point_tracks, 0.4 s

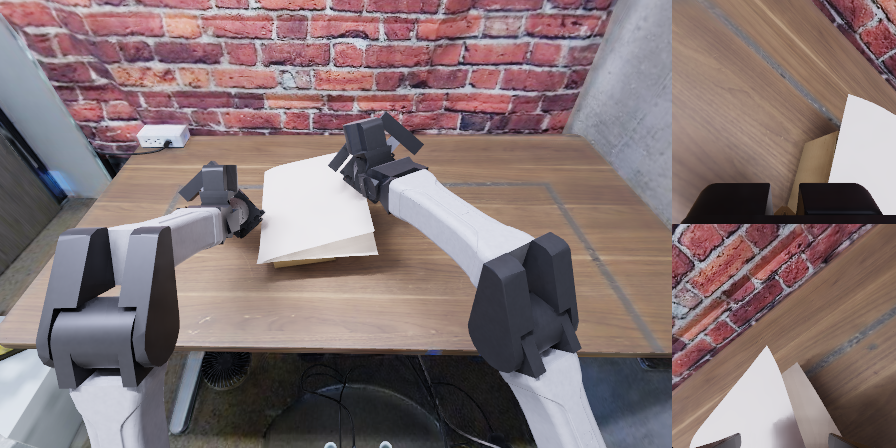R 39 -107 744, 4 -34 94, 78 60 18, 74. L -183 -7 785, -5 -15 99, 74 -67 -7, 0. Camera 610, -1 -70 -72
0: (354.1, 188.9, 0.631)
1: (336.9, 162.5, 0.735)
2: (369.5, 188.9, 0.753)
10: (247.0, 229.5, 0.667)
11: (261.0, 218.1, 0.785)
12: (254.9, 223.8, 0.786)

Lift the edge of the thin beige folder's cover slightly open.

0: (350.2, 191.3, 0.628)
1: (332.0, 165.7, 0.733)
2: (365.0, 191.8, 0.751)
10: (243.6, 232.2, 0.670)
11: (258.0, 219.7, 0.788)
12: (251.9, 225.5, 0.789)
